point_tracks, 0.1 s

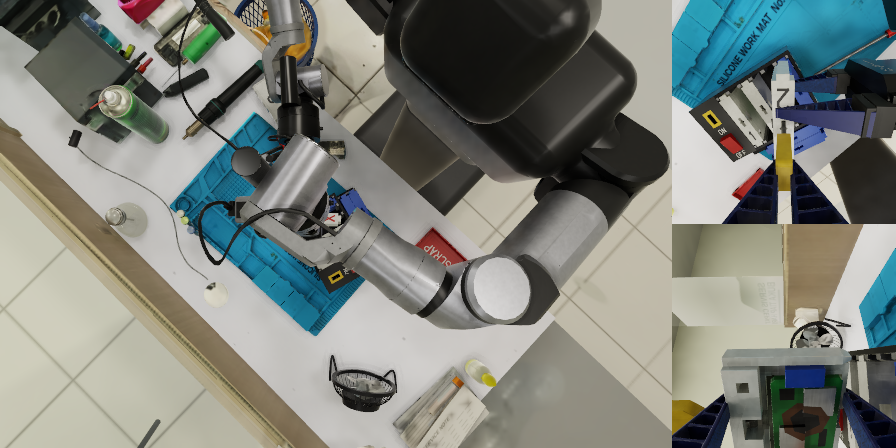R -65 -11 890, -1 100 -7, -1 7 100, 80. L -44 -16 791, 0 8 100, 1 -100 8, 11. Camera 1051, 0 -8 -100
0: (305.2, 161.4, 0.899)
1: (302.9, 216.7, 0.840)
2: (305.9, 220.7, 0.940)
10: (307.6, 207.9, 0.671)
11: (311.9, 206.9, 0.792)
12: (311.6, 223.5, 0.789)

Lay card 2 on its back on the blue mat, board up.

0: (305.3, 161.4, 0.899)
1: (303.2, 217.0, 0.847)
2: (305.7, 220.4, 0.933)
10: (306.0, 206.5, 0.649)
11: (310.8, 208.7, 0.769)
12: (310.6, 219.8, 0.768)
